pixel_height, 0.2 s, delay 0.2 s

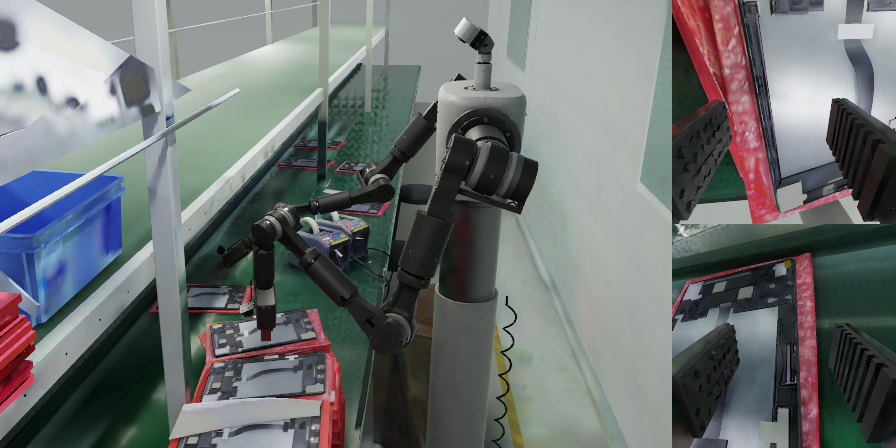R -392 876 1956, -80 59 -16, 0 27 96, 48. L -169 780 1409, -5 96 27, -15 -28 95, 49. Camera 930, 0 34 94, 100 0 0

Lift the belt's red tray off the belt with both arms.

R214271054500500500499 L236299157502509527498
